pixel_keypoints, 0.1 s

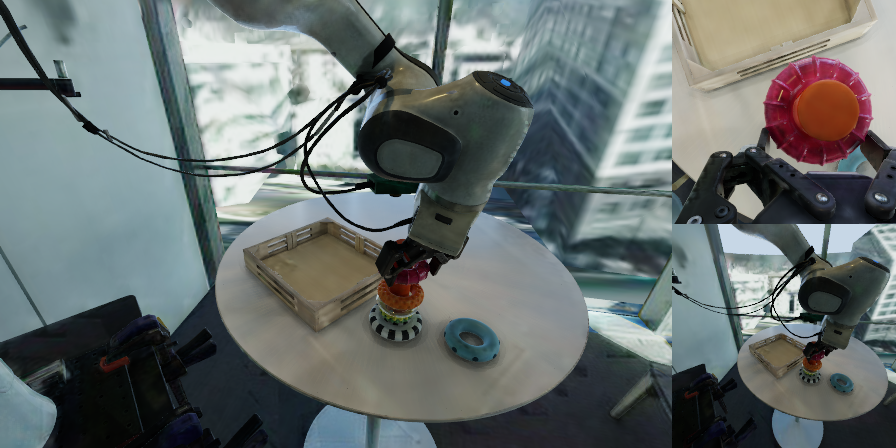R 132 95 574, -12 68 72, 94 -17 31, 86. Camera 489, 0 -88 -47

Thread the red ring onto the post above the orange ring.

R594529517553599521592584506
